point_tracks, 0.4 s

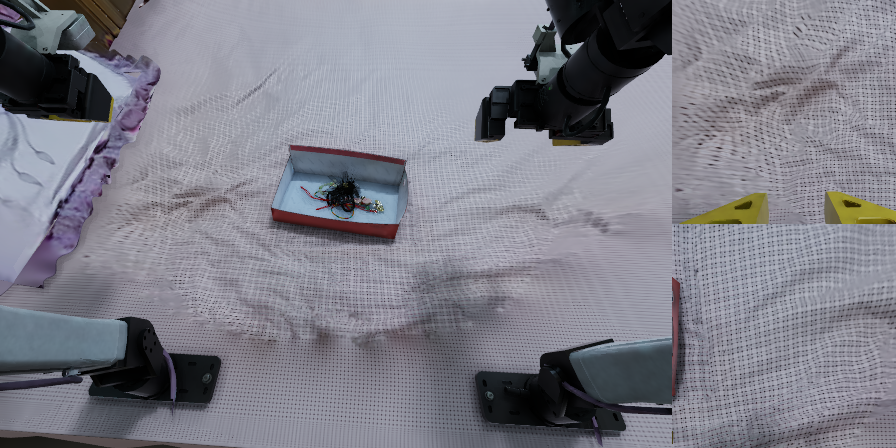R 279 -130 445, 11 16 98, 99 8 -13, 94. L -338 -153 416, 3 12 99, 100 3 -4, 22. Camera 548, -3 -59 -81
0: (578.3, 88.1, 0.327)
1: (483.2, 135.0, 0.452)
2: (564.6, 138.6, 0.438)
10: (-8.0, 55.6, 0.297)
11: (108.0, 114.6, 0.416)
12: (78.5, 114.0, 0.417)

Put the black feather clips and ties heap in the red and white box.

0: (661.2, 75.8, 0.289)
1: (529.3, 130.3, 0.412)
2: (618.2, 131.0, 0.403)
10: (-8.1, 55.5, 0.297)
11: (108.1, 114.6, 0.415)
12: (78.4, 114.0, 0.417)
